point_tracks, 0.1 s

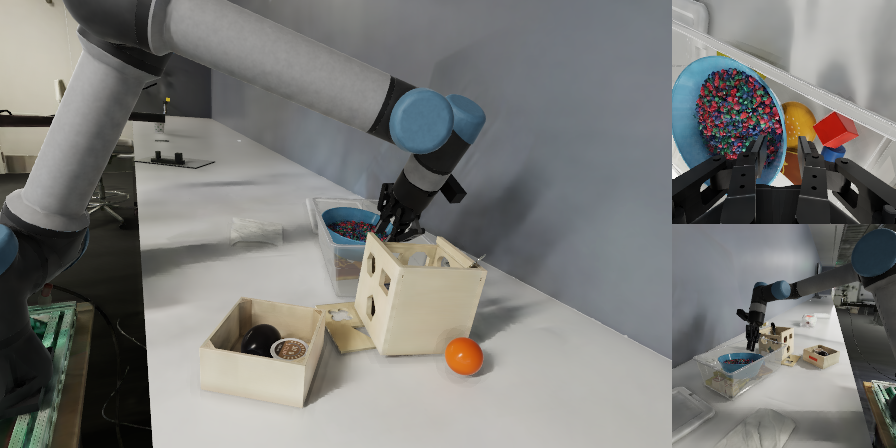R 103 19 811, -33 66 68, 38 75 -55, 30. Camera 367, 8 -95 -31
0: (413.3, 191.4, 0.730)
1: (380.9, 224.2, 0.825)
2: (391.7, 242.7, 0.797)

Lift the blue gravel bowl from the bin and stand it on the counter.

0: (408.1, 201.5, 0.745)
1: (376.4, 232.6, 0.840)
2: (386.8, 251.0, 0.813)
